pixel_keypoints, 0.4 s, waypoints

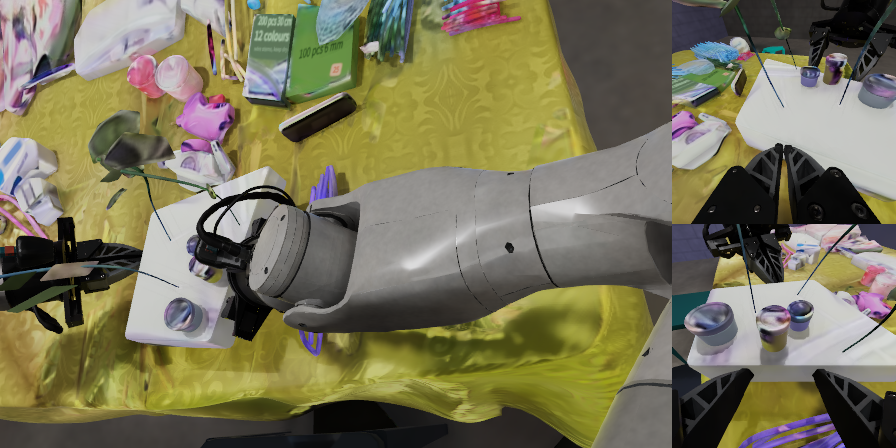R -110 65 727, -41 12 90, 28 -93 25, 63. L -258 47 794, 94 -13 30, 26 86 -44, 1. Camera 704, -37 -34 -86

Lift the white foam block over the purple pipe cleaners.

R458566480410624481433520483 L231571484330566480329540483
